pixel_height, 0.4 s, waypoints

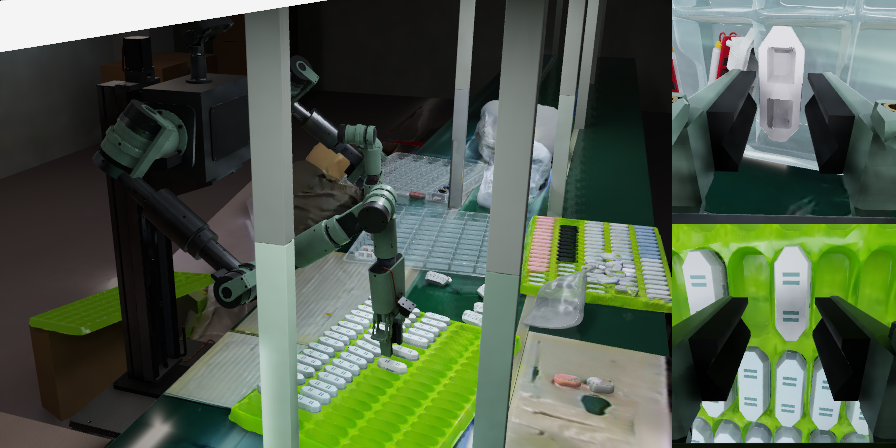R 117 769 1374, 8 99 9, -51 12 -85, 33. L 124 809 2147, 7 97 23, -27 24 -93, 26. Camera 846, 0 34 94, 100 0 0

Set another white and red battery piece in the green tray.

R392344077500500500502 L376232037500501500495
